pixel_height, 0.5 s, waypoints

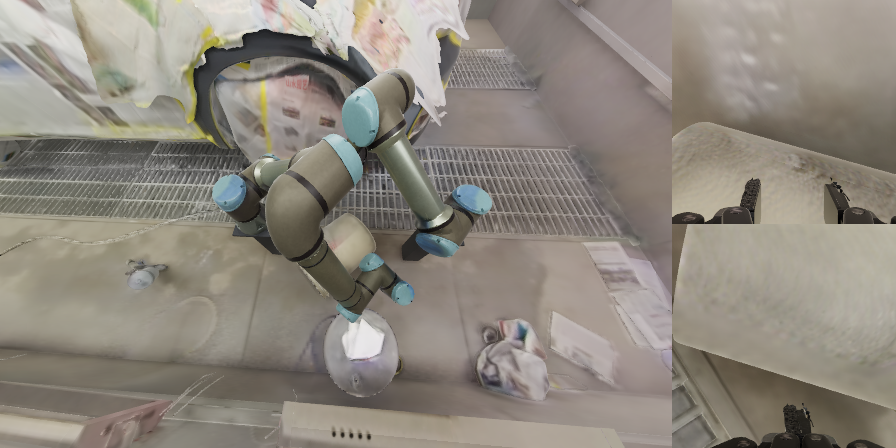R -88 929 515, 9 85 -52, -60 -37 -71, 0. L 134 928 187, -22 88 41, -63 19 -75, 40. Camera 1147, -2 90 43, 100 2 0

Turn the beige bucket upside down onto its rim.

R323214208499499500499 L369271207501500500499
